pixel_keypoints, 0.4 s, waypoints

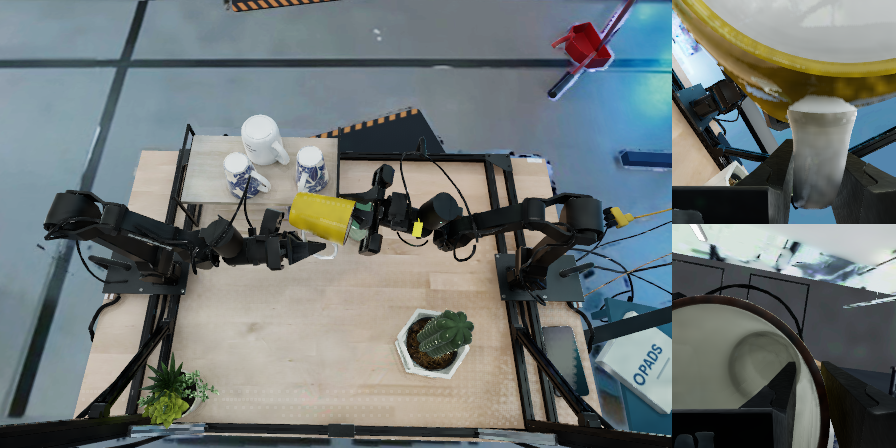R 14 -47 799, -94 -26 -24, 20 -95 24, 13. L -32 47 804, 99 -7 -10, -9 5 -99, 14. Camera 1037, 0 -40 -92

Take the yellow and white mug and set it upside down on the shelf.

R561488496504483491511445498 L427540501484536510485534493
